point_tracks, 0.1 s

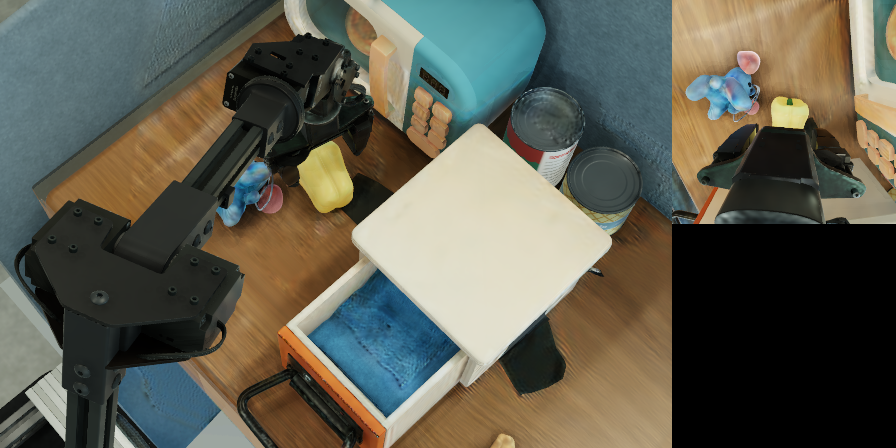R -13 -57 886, -1 42 91, 85 -48 23, 51. Camera 847, 0 -42 -91
0: (321.1, 80.8, 0.777)
1: (285.3, 176.9, 0.878)
2: (356.5, 138.2, 0.894)

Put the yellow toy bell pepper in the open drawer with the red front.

0: (327.7, 77.9, 0.780)
1: (293.0, 176.5, 0.879)
2: (363.2, 137.0, 0.896)
